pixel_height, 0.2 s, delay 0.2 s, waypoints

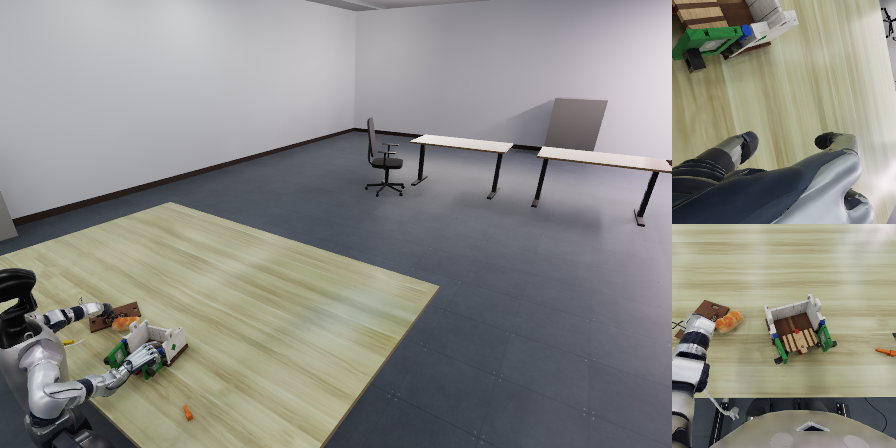R -605 894 935, 16 63 76, 54 -70 46, 41, tips -2 69 136, 0 124 134, -12 81 87, -26 81 86, -39 85 77. L -1035 1079 1366, 36 90 23, -55 1 83, 13, tips 3 81 132, 3 110 132, 12 82 88, 27 82 88, 40 85 79. Camera 1109, 0 41 91, 100 0 0

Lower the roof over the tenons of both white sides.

R156355215500500500504t500501500i500499500m500500500r500500500 L111305090501501500487m500500500r500500500l500500500
